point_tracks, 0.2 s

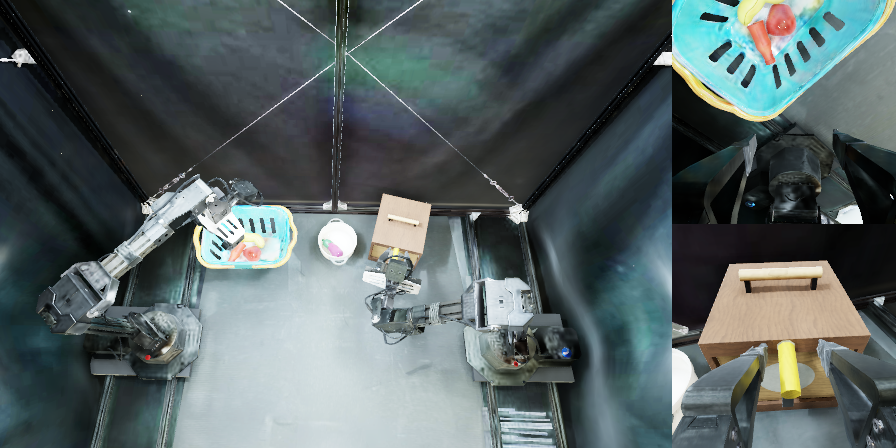R 171 80 1199, 26 -76 59, 96 24 -11, 40. L -287 39 1084, -3 45 89, 74 61 -28, 62. Camera 1252, 2 -43 -90
0: (389.6, 289.6, 1.128)
1: (387.2, 250.0, 1.202)
2: (408.3, 255.4, 1.195)
10: (210.8, 217.2, 0.977)
11: (232.6, 249.6, 1.072)
12: (210.7, 229.5, 1.095)

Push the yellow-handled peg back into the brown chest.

0: (387.0, 300.2, 1.117)
1: (383.4, 259.7, 1.192)
2: (404.9, 264.7, 1.186)
10: (210.8, 217.1, 0.977)
11: (232.5, 249.6, 1.073)
12: (210.7, 229.6, 1.095)
